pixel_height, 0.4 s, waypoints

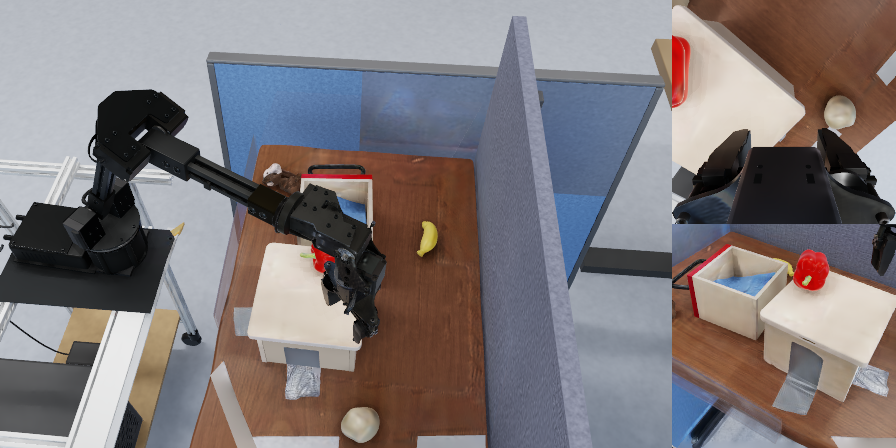R 11 672 353, -1 100 1, 56 2 -83, 55. Camera 834, -1 81 59, 100 1 0

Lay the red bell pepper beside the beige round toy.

R338238185499533499501
